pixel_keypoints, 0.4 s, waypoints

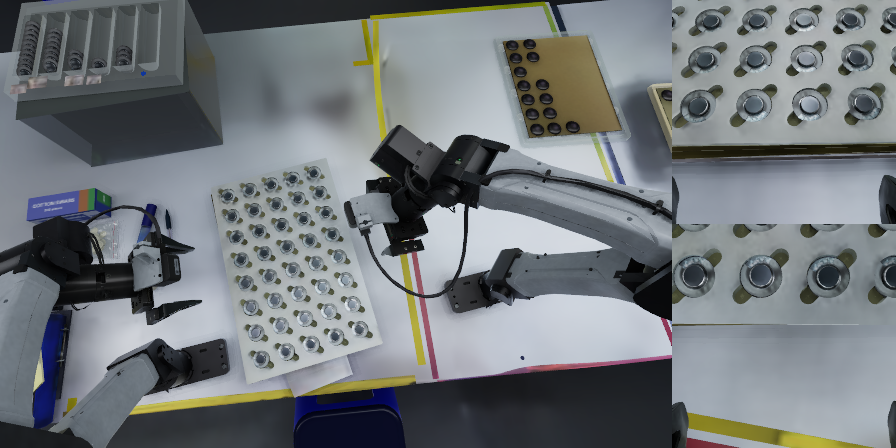R 82 7 637, -38 40 84, -29 -91 30, 97. L -266 93 606, 71 2 71, 26 92 -30, 97. Camera 743, -1 -29 -96

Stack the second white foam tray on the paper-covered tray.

done
